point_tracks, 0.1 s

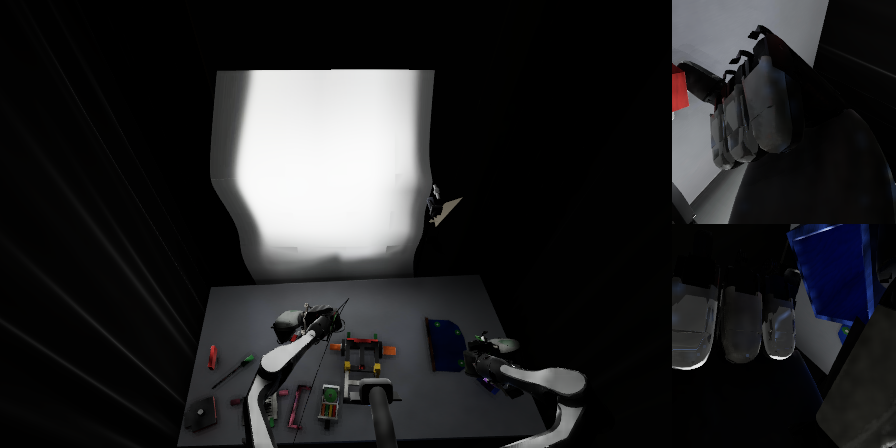R 537 485 1024, 18 83 53, -74 47 -48, 48, tips 29 112 76, 32 38 82, 25 75 10, 40 75 -2, 55 74 -18. L -157 433 1197, 9 51 85, -95 -22 24, 13, tips 35 -93 67, 34 -52 69, 16 -73 11, 31 -72 -4, 44 -72 -18. Camera 1193, -2 -71 -71
0: (508.6, 353.4, 0.960)
1: (509.7, 369.1, 1.041)
2: (499.3, 384.1, 1.008)
3: (0.029, 0.112, 0.076)
4: (0.032, 0.038, 0.082)
5: (0.025, 0.075, 0.010)
6: (0.040, 0.075, -0.002)
7: (0.055, 0.074, -0.018)
10: (286.6, 333.2, 1.094)
11: (289.9, 339.0, 1.201)
12: (298.0, 341.7, 1.193)
13: (0.035, -0.093, 0.067)
14: (0.034, -0.052, 0.069)
15: (0.016, -0.073, 0.011)
16: (0.031, -0.072, -0.004)
17: (0.044, -0.072, -0.018)

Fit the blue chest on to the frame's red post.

0: (509.4, 352.6, 0.962)
1: (506.2, 374.4, 1.030)
2: (502.1, 377.9, 1.022)
10: (289.5, 333.3, 1.110)
11: (293.6, 339.8, 1.214)
12: (298.6, 341.0, 1.210)
